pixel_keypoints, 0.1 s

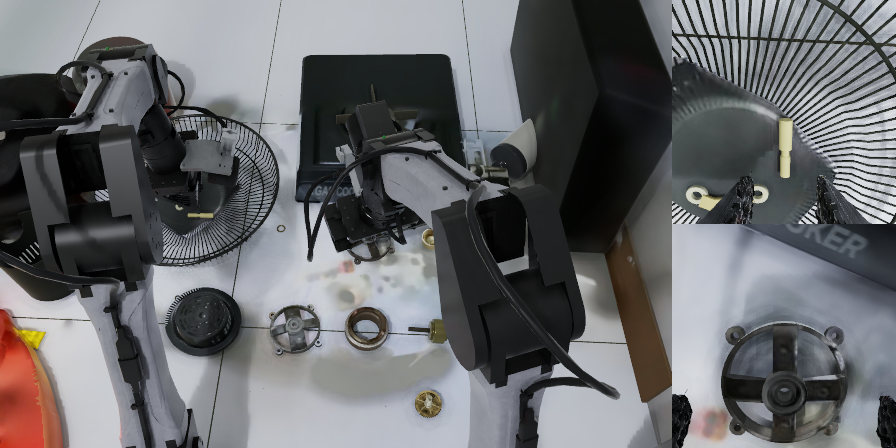R 51 10 883, -9 34 94, 94 -29 19, 93. L -219 -42 887, 17 55 82, -2 83 -56, 33. Camera 779, 0 -56 -83

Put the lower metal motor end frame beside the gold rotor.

R545475514499533512565503511 L325381500355478501360441499
